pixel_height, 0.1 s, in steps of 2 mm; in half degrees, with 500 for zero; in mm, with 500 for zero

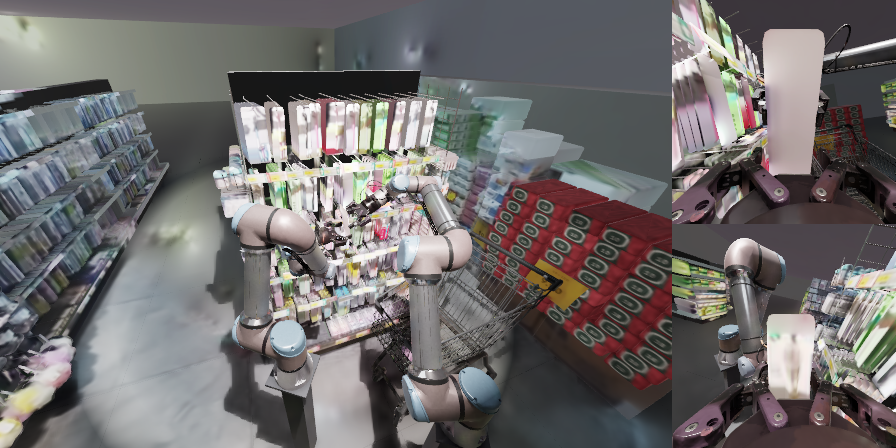R 47 630 1005, -82 45 -36, -48 -20 85, 67. L 54 686 1022, 87 3 50, 48 19 -85, 88. Camera 1823, 0 54 84, 100 0 0

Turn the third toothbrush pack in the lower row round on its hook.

R346222596500500500460 L343231570500500500499
